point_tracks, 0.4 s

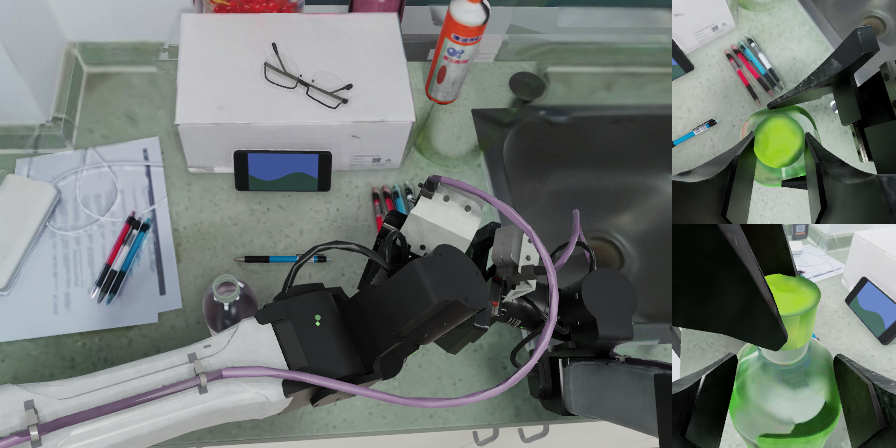R 94 72 699, -96 -29 3, 27 -84 47, 78. L 90 46 649, 38 -45 81, 89 43 -18, 37. Camera 805, 7 -47 -88
0: (511.0, 313.3, 0.695)
1: (405.5, 321.7, 0.676)
2: (422.4, 248.6, 0.722)
10: (383.6, 329.4, 0.551)
11: (440.6, 276.9, 0.644)
12: (393.9, 254.2, 0.654)

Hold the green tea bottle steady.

0: (507.6, 323.3, 0.705)
1: (404.6, 326.7, 0.689)
2: (417.9, 266.3, 0.737)
10: (380.6, 337.8, 0.573)
11: (420.2, 280.1, 0.671)
12: (404.5, 272.2, 0.674)
